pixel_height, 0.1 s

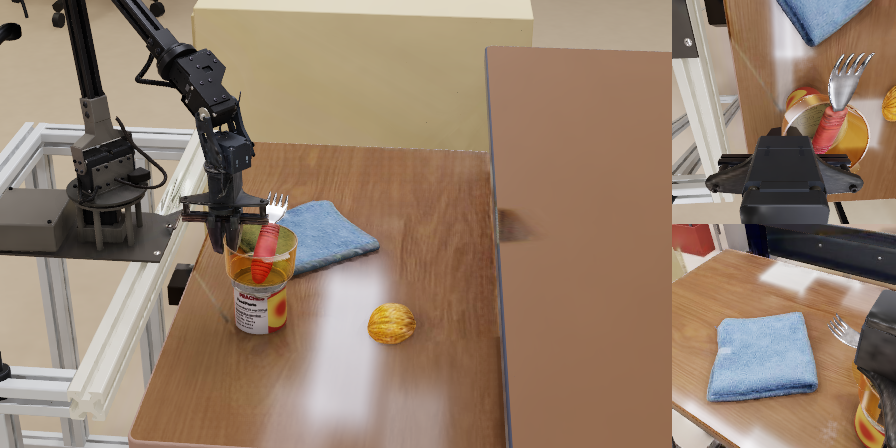R -123 645 1108, 3 100 -2, 99 -3 -13, 5. Camera 748, 0 49 87, 100 0 0

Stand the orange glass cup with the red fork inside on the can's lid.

R226250093501500501495
